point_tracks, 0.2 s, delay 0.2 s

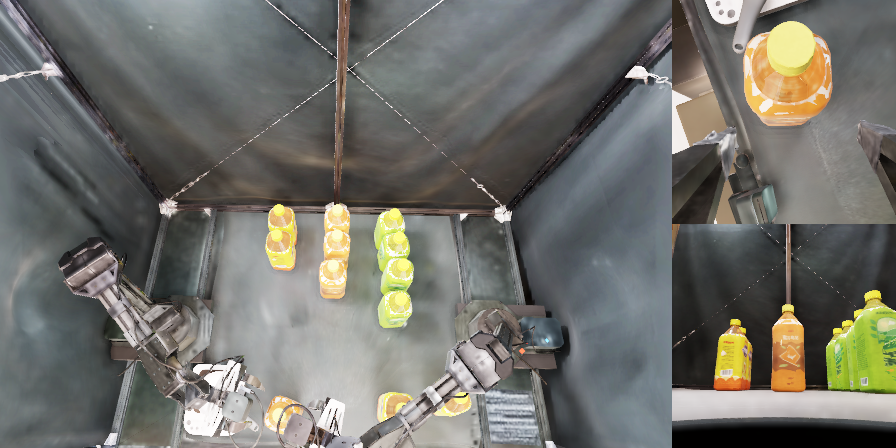R -78 463 908, -58 13 80, 36 -84 40, 69. L -190 424 919, 60 51 61, 31 -86 40, 69. Camera 1251, 2 -43 -90
0: (332.2, 440.6, 0.811)
1: (294.7, 445.0, 0.890)
2: (309.9, 404.9, 0.925)
10: (214.2, 392.5, 0.846)
11: (262.3, 385.7, 0.937)
12: (247.2, 425.3, 0.901)

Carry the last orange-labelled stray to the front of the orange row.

0: (332.1, 435.3, 0.837)
1: (295.4, 440.2, 0.915)
2: (310.2, 401.4, 0.951)
10: (218.2, 393.9, 0.869)
11: (264.7, 387.2, 0.961)
12: (250.1, 425.9, 0.925)
